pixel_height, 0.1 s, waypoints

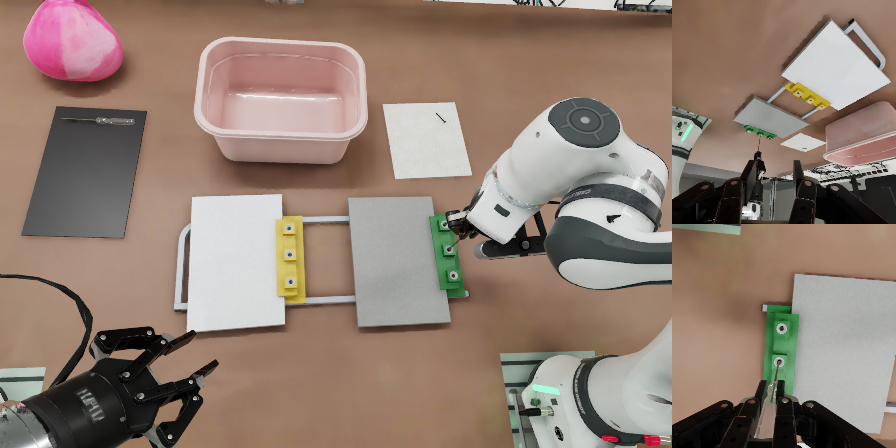R 312 724 287, 2 100 2, -99 2 -13, 10. L -108 542 51, 56 67 49, -65 0 76, 38. Camera 859, 9 92 37, 99 -10 0

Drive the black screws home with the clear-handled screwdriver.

R466234130498558501490 L196354318500500500500
